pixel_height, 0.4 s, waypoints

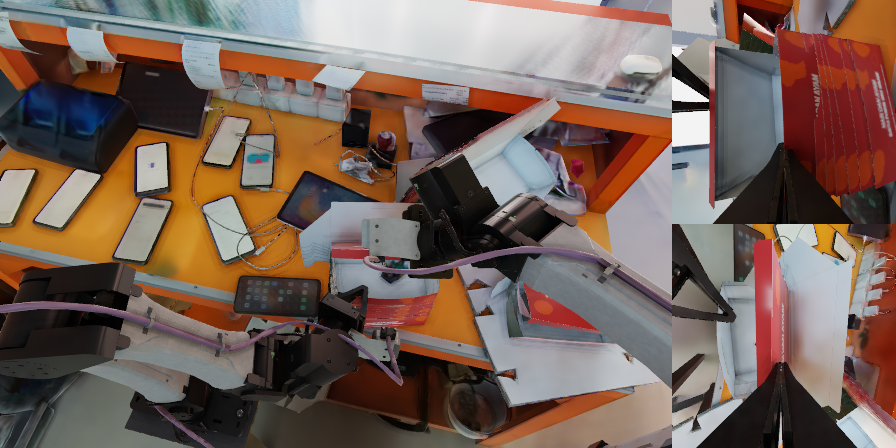R 105 579 348, -33 84 43, 2 -46 89, 0. L 42 655 303, 49 26 83, -7 96 -26, 0. Camera 812, 0 83 56, 100 0 0

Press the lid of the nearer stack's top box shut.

R404257218493500500500 L361293157500500500500
